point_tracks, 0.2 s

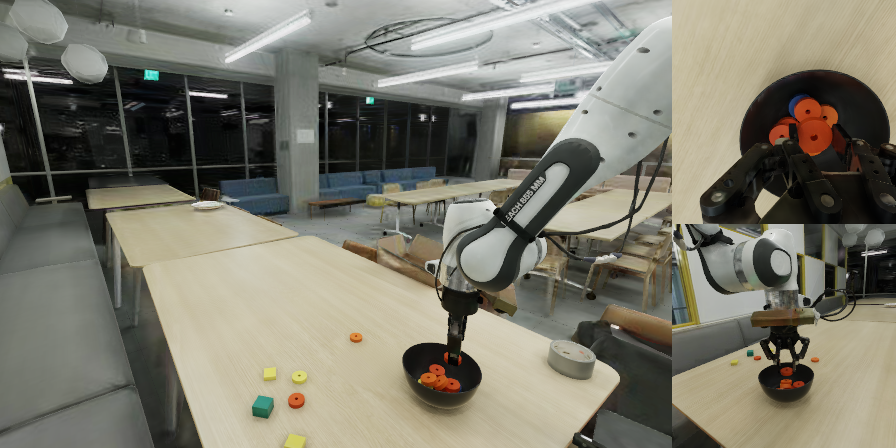R 261 288 718, 1 97 25, -43 23 -88, 35. Camera 550, 1 -97 -24
0: (458.7, 305.3, 0.689)
1: (455.5, 347.7, 0.742)
2: (452.7, 362.1, 0.694)

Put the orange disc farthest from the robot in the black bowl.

0: (464.8, 306.8, 0.683)
1: (459.8, 354.0, 0.721)
2: (459.0, 359.4, 0.703)
